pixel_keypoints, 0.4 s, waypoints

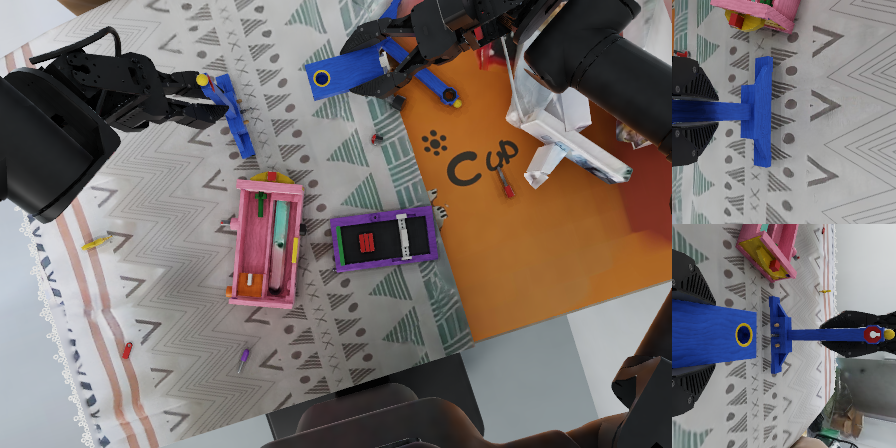R 27 -248 717, -84 23 49, -27 -96 -1, 56. L -185 -186 673, 47 -17 87, -32 -95 -1, 20. Camera 808, 1 1 -100

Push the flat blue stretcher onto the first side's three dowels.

R585226500520289500513258500 L319310520381313518385332517
